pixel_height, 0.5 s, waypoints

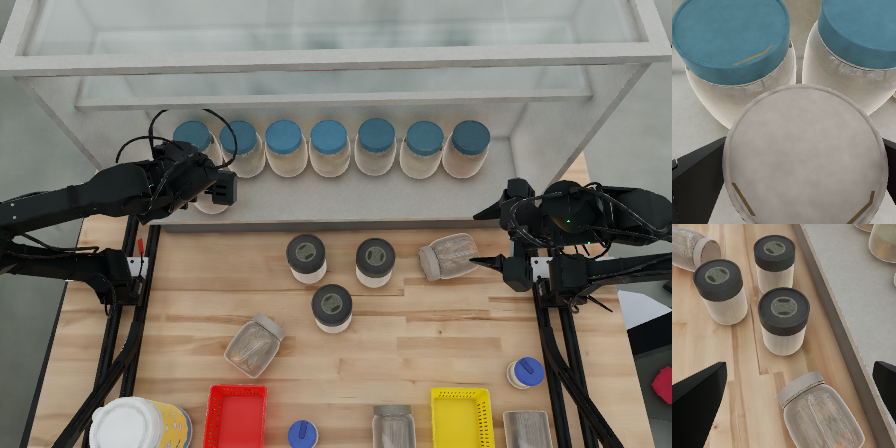R 231 795 330, -77 62 15, 19 0 98, 79. L -291 844 494, 11 71 69, 99 0 -15, 75. Camera 1051, -2 91 41, 100 2 0

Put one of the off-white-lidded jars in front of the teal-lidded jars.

R473242243506498488501 L201176210500500499505
